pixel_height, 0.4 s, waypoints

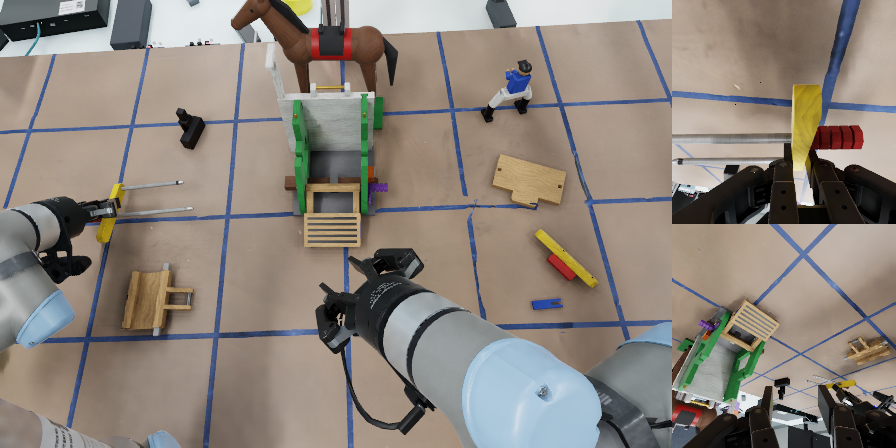R -19 522 156, -42 75 52, -73 7 -68, 43. L -485 740 380, 11 79 61, -99 14 0, 14. Camera 791, -5 91 40, 100 5 0

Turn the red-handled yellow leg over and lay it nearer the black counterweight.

R342278269500500500501 L094202051514496516487
